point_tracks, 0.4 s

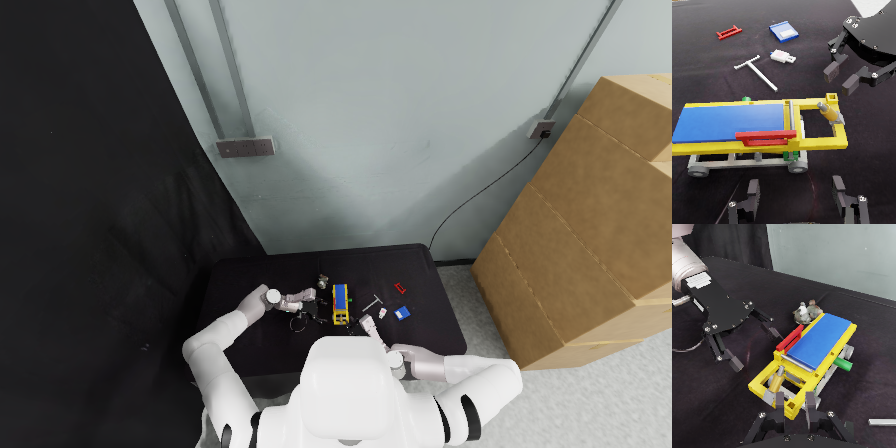R 61 412 1100, -58 -32 75, 78 -48 40, 20. L -55 393 1166, 84 34 42, 3 75 -66, 70. Camera 1181, -3 -67 -74
0: (369.8, 340.5, 1.010)
1: (347.0, 324.9, 1.092)
2: (354.1, 319.0, 1.108)
10: (299.4, 306.7, 1.116)
11: (323.6, 322.2, 1.137)
12: (323.6, 302.7, 1.196)

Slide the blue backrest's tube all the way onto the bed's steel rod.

0: (379.3, 334.3, 1.026)
1: (353.2, 324.6, 1.098)
2: (358.3, 316.7, 1.114)
10: (299.6, 305.5, 1.118)
11: (323.7, 321.2, 1.139)
12: (323.7, 301.4, 1.199)
